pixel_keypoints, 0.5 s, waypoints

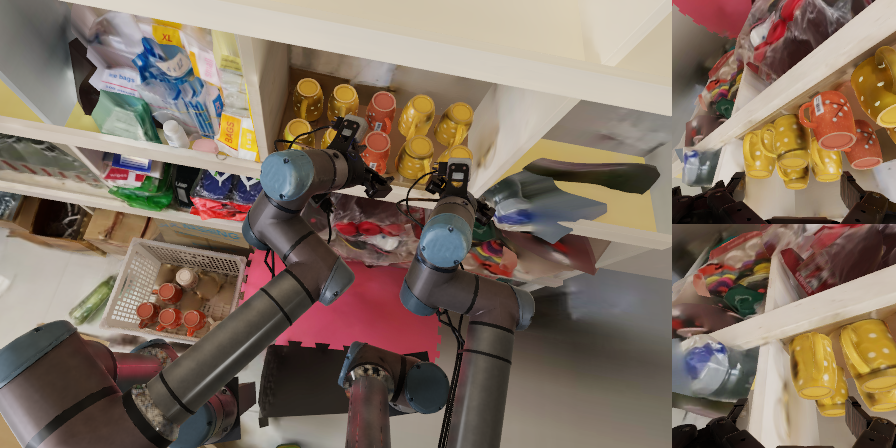R 287 -79 864, 38 -36 85, -83 -55 14, 87. L 90 -130 834, 56 -18 80, -59 -77 23, 88. Camera 920, 7 -35 -94

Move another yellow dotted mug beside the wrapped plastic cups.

R620473500648468499605428500 L510420500526388500556442499
